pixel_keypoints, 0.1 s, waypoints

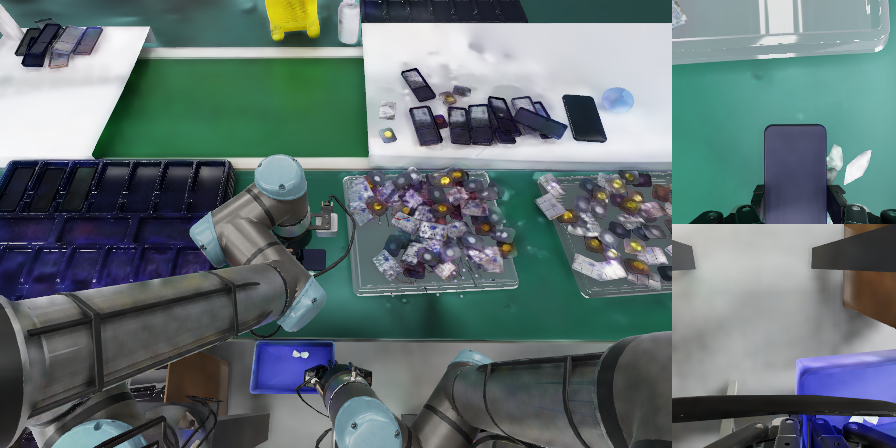R -7 295 722, -16 12 98, -99 -8 -15, 7. L -85 78 802, 0 50 87, -1 87 -50, 54. Camera 763, 0 -46 -89

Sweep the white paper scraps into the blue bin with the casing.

R507742499501713499492713500 L456545469461601475463550477
